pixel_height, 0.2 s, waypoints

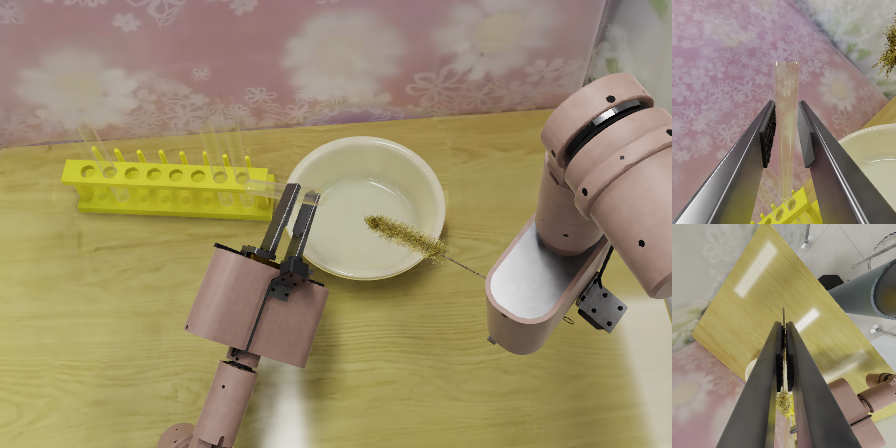R 197 623 229, 18 98 3, -64 14 -76, 2. L -41 706 397, 33 -30 89, 78 62 -8, 19. Camera 951, 0 89 46, 100 0 0

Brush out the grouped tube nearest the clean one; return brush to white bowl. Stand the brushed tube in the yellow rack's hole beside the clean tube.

R526294299501493504498 L263185248492489487487
